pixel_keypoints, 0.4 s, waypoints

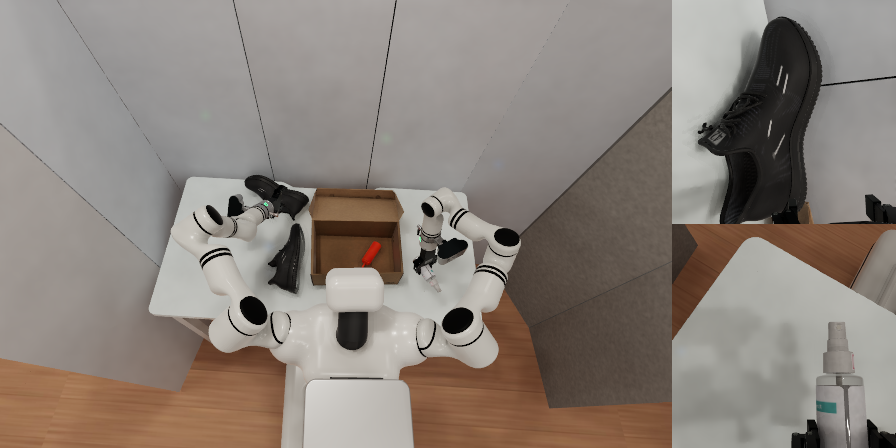R 304 152 1278, 7 62 78, -88 41 -24, 42. L -197 -100 1370, 27 -35 90, 21 -89 -41, 62. Camera 1329, 2 -47 -88

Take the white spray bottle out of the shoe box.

R594537503591565499586569507 L433474500449444500445475500
